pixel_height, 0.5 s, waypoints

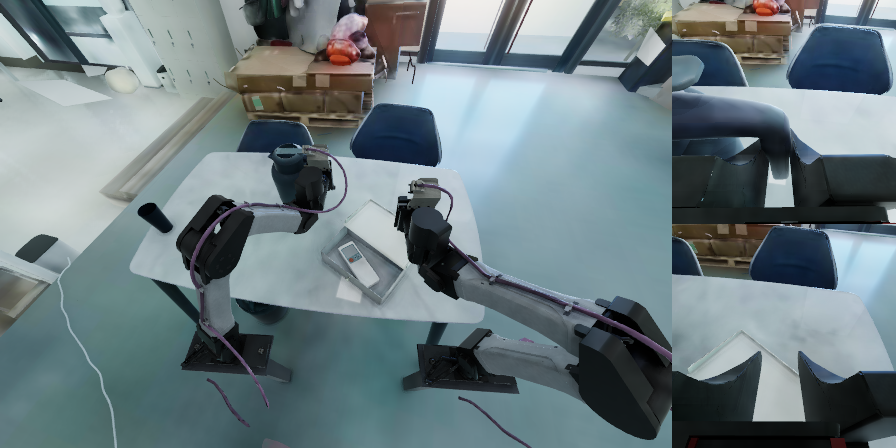R 173 526 434, 7 10 99, 100 -2 -7, 38. L -58 556 622, 13 1 99, 99 -4 -13, 18. Camera 744, -4 81 58, 100 4 0

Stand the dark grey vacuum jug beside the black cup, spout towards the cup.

R408205218500500500501 L262172198499484501482
